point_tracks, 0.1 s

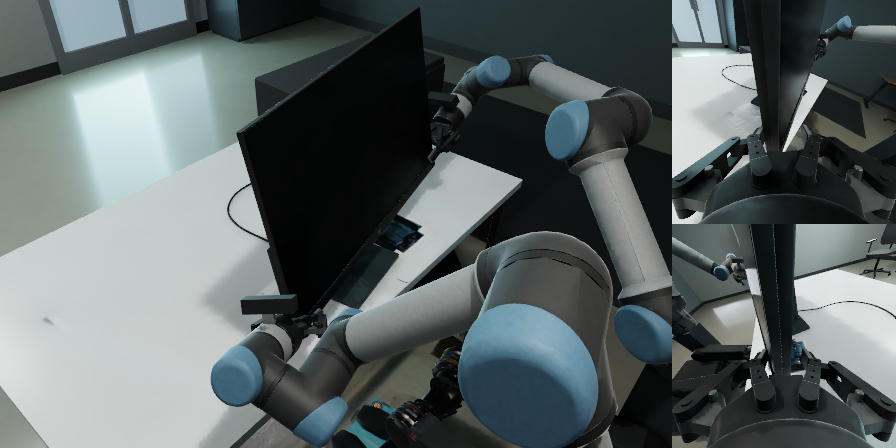R 239 -191 1505, -58 78 -22, -65 -28 71, 54. L -64 175 1044, 27 -15 95, 96 -6 -28, 54. Camera 950, 0 -79 -61
0: (446.6, 122.1, 1.531)
1: (433.6, 157.2, 1.479)
2: (413.1, 152.1, 1.532)
10: (279.2, 337.8, 0.930)
11: (320.8, 315.7, 1.034)
12: (284.2, 316.4, 1.054)

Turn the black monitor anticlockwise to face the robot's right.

0: (439.1, 117.1, 1.539)
1: (424.0, 152.2, 1.491)
2: (404.9, 146.5, 1.545)
10: (301.4, 338.3, 0.917)
11: (336.5, 313.9, 1.026)
12: (298.6, 316.8, 1.041)
